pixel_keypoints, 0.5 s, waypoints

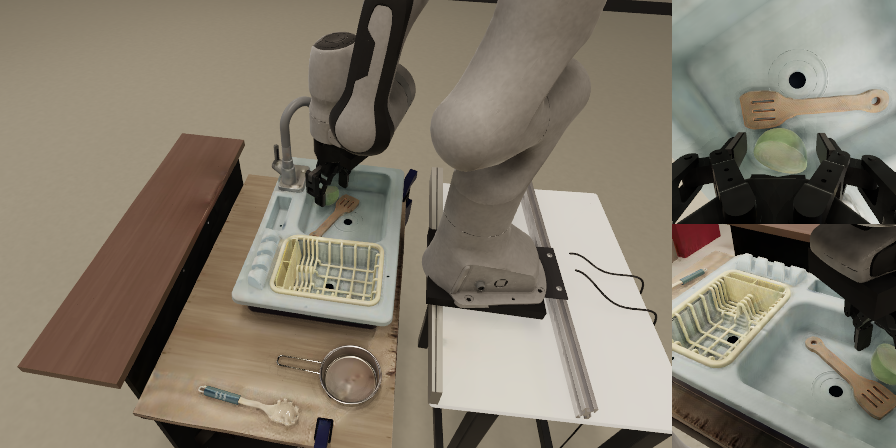R -8 -70 937, -2 67 74, -63 56 -53, 68. Camera 688, 1 -70 -71

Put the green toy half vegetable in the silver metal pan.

R497388506508440504484469508
